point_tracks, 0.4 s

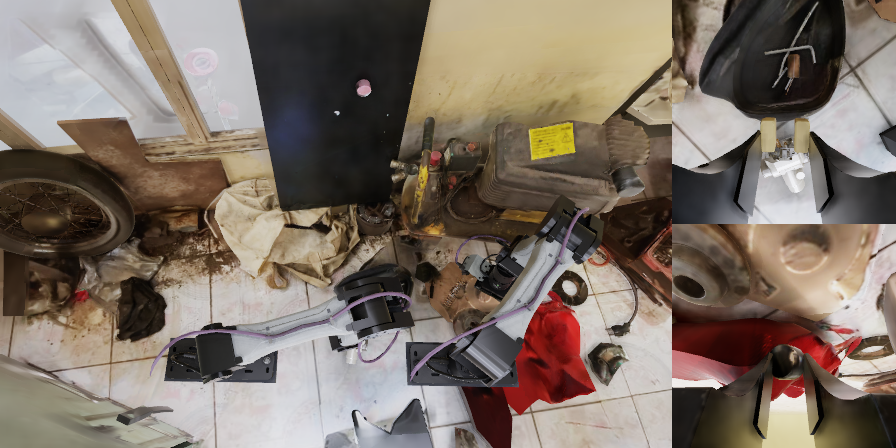R 488 213 1223, 12 45 88, 56 -77 32, 28. L 89 251 1171, 34 -20 92, 86 47 -21, 43. Camera 1324, 1 -36 -93
0: (514.4, 283.6, 1.117)
1: (500.3, 303.9, 1.216)
2: (507.4, 290.5, 1.231)
10: (355.4, 333.5, 1.061)
11: (378.0, 320.3, 1.165)
12: (358.3, 308.5, 1.178)

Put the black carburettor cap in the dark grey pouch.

0: (514.8, 283.1, 1.117)
1: (502.8, 299.6, 1.220)
2: (505.8, 293.8, 1.226)
10: (369.0, 310.9, 1.102)
11: (380.0, 296.9, 1.214)
12: (373.8, 293.6, 1.217)
